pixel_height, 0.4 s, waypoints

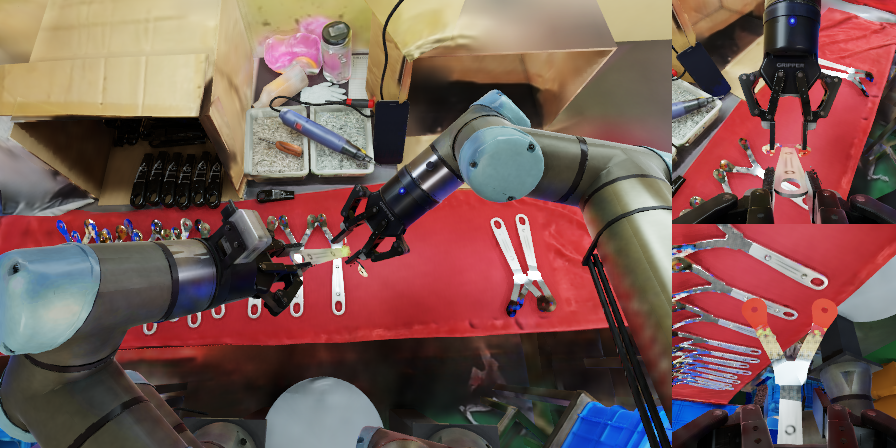R 11 582 187, -67 62 -40, 51 0 -86, 40. L -62 498 145, 53 78 32, 52 0 -85, 27. Camera 788, -1 93 37, 100 1 0

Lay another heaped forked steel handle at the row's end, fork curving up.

R345250204500500500516 L297259289493490496473
